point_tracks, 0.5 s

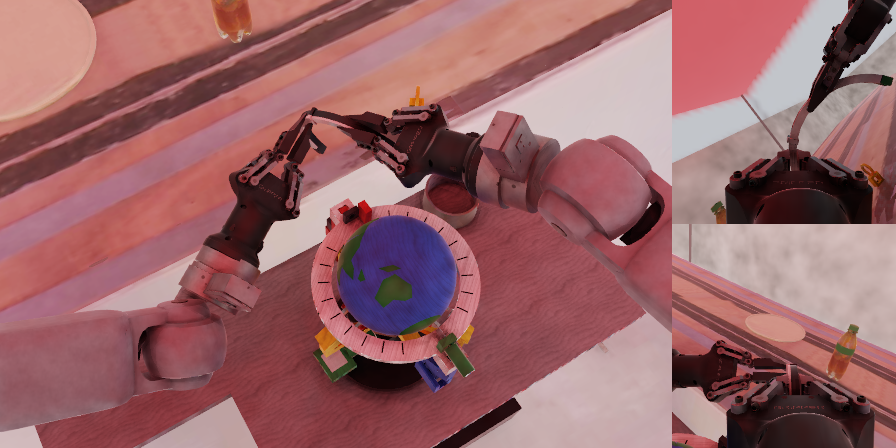R 12 -115 820, -77 -30 56, 47 -87 18, 12. L -36 -123 860, 46 -87 19, 75 50 43, 9. Camera 882, 0 -46 -89
0: (435.0, 149.8, 0.753)
1: (340.2, 136.1, 0.817)
2: (353.1, 112.9, 0.822)
10: (258.1, 207.6, 0.838)
11: (315.3, 129.3, 0.866)
12: (296.6, 115.8, 0.854)

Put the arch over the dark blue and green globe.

0: (434.9, 150.7, 0.752)
1: (337.4, 141.8, 0.815)
2: (355.5, 109.0, 0.823)
10: (259.1, 207.9, 0.836)
11: (313.5, 127.4, 0.863)
12: (300.8, 118.2, 0.854)
